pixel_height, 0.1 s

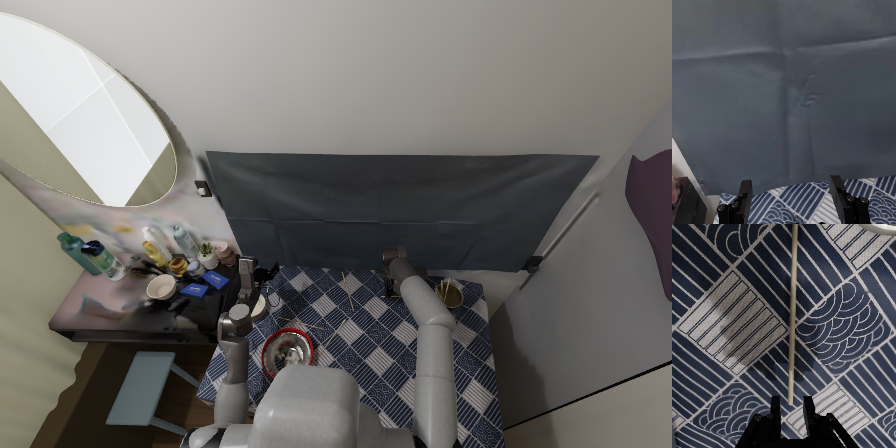R 177 1147 624, 0 100 1, 0 1 -100, 20. L -288 940 639, 13 26 96, 99 1 -14, 70. Camera 1183, -2 75 66, 100 3 0

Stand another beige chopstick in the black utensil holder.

R387294031500500500501
